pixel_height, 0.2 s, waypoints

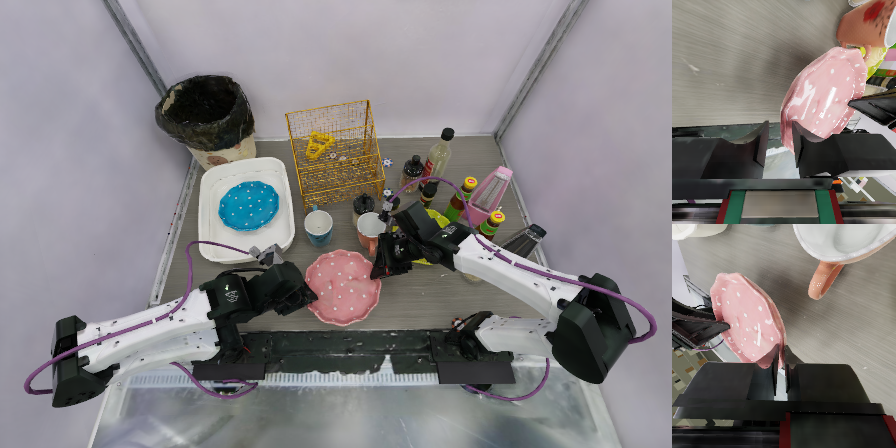R 84 739 287, -58 80 16, 80 54 26, 6. L -94 747 225, 34 82 46, 82 -50 28, 36. Camera 849, -2 86 51, 100 3 0

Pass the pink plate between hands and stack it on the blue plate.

R376272110500500500494 L306297102500500500464
